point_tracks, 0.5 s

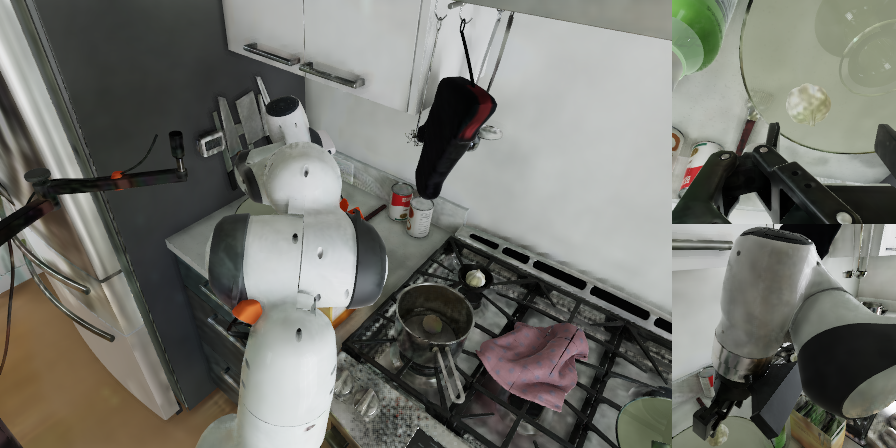R -72 -75 1159, 11 46 88, -92 -29 27, 72. Camera 892, 2 -78 -63
0: (301.2, 170.6, 1.053)
1: (324.7, 200.9, 1.146)
2: (294.0, 191.6, 1.171)

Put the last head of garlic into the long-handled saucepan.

0: (300.3, 171.0, 1.062)
1: (325.3, 201.3, 1.151)
2: (295.2, 192.5, 1.180)
